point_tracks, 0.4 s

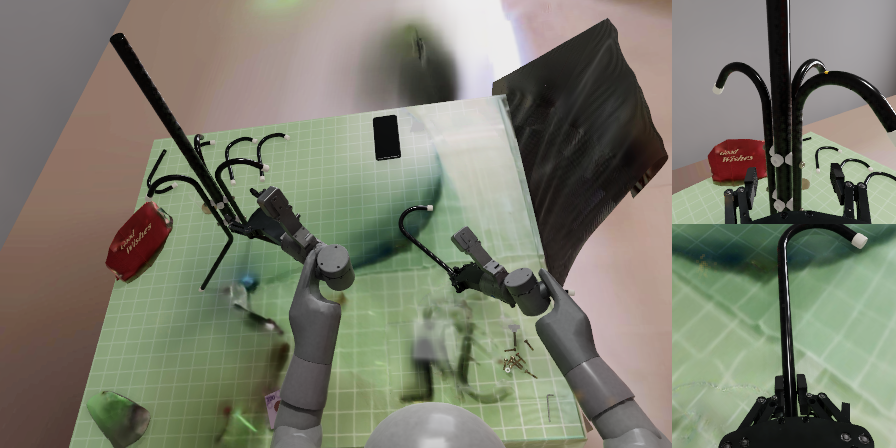R 293 121 1301, -35 -7 93, 75 -62 24, 12. L -191 -35 1104, -76 -46 46, 62 -72 30, 69. Camera 1206, -18 -54 -82
0: (485.7, 281.5, 1.189)
1: (451.0, 277.4, 1.297)
2: (460.1, 269.1, 1.304)
10: (285.2, 234.3, 1.049)
11: (258.2, 191.9, 1.117)
12: (229.3, 222.5, 1.091)

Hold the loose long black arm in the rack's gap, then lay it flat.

0: (487.5, 278.8, 1.166)
1: (452.6, 266.6, 1.273)
2: (458.1, 260.6, 1.275)
10: (302.4, 259.4, 1.058)
11: (269.8, 214.7, 1.107)
12: (251.0, 240.0, 1.104)
